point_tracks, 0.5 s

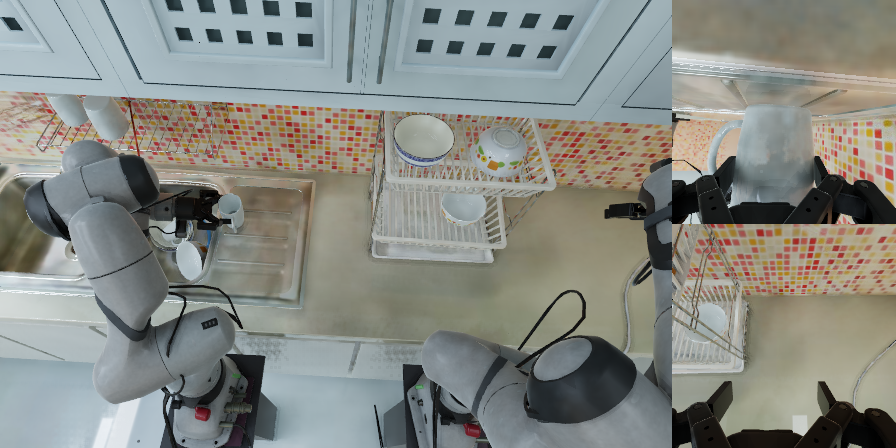R 658 -20 869, 1 5 100, 100 7 -1, 88. L -341 -43 1249, 96 4 29, -13 -82 55, 82. Camera 1109, 2 -52 -85
0: (672.2, 211.0, 0.749)
1: (602.3, 213.6, 0.869)
2: (650.3, 216.9, 0.868)
10: (192.3, 208.8, 1.214)
11: (231.8, 198.5, 1.278)
12: (231.2, 223.6, 1.221)

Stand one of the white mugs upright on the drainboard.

10: (192.3, 209.6, 1.227)
11: (231.6, 199.1, 1.291)
12: (230.5, 225.2, 1.229)
